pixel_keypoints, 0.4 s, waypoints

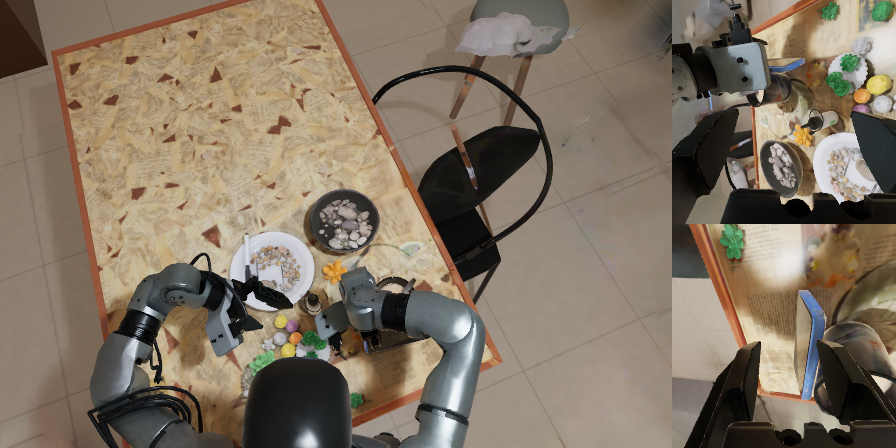R 68 205 977, 17 61 77, -22 -74 64, 40. L -110 156 898, 74 39 55, -67 49 56, 81. Camera 1080, 0 -44 -90

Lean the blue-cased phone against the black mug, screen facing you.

done
